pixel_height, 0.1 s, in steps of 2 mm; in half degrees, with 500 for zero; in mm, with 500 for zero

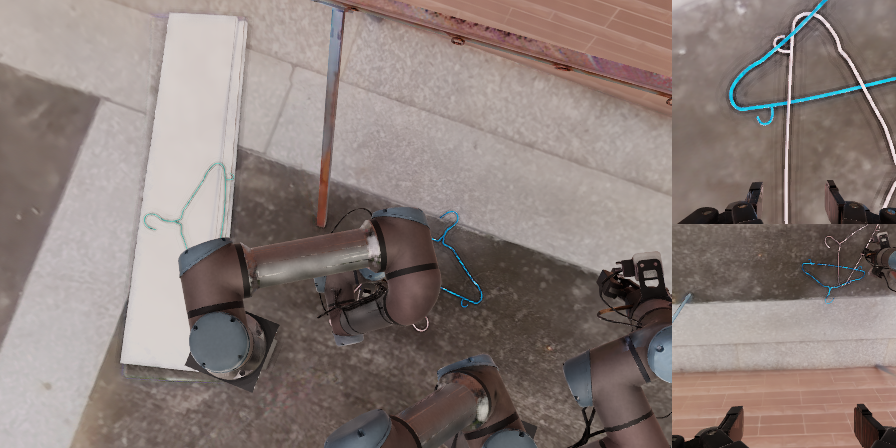R 529 1470 134, 16 89 43, -93 -1 37, 88. L 100 2414 241, 1 100 1, 73 0 -69, 52. Camera 2508, 0 99 16, 100 0 0

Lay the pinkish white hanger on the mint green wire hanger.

L370274032501501500483
